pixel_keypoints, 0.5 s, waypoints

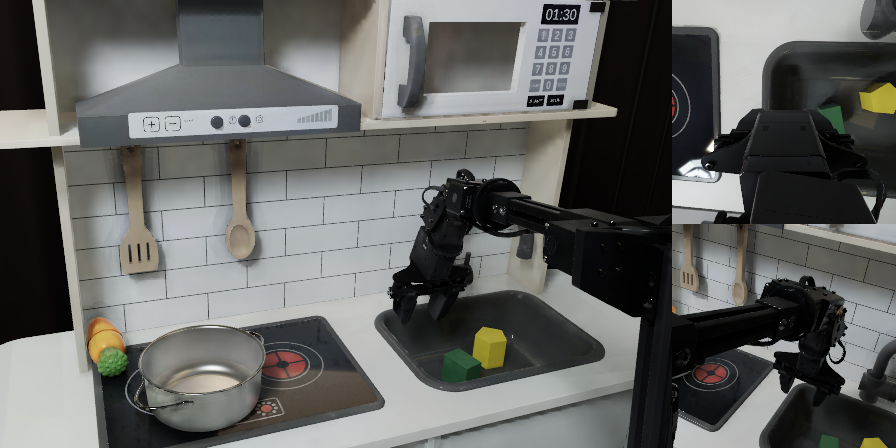R 97 98 764, -21 81 55, 91 -4 41, 36. Camera 419, 4 -93 -37

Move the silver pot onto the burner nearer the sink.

R457475327422642333479651300
